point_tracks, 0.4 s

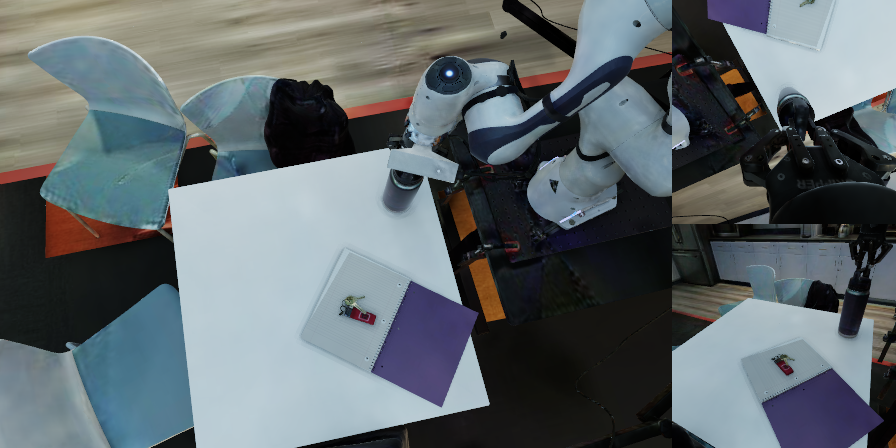R 176 -146 1050, -1 28 96, -97 -23 6, 27. Camera 1244, 0 -27 -96
0: (421.4, 137.9, 0.935)
1: (421.4, 163.8, 1.049)
2: (401.6, 159.3, 1.052)

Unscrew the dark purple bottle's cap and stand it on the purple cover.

0: (419.3, 138.4, 0.940)
1: (420.0, 163.8, 1.054)
2: (400.6, 159.5, 1.057)
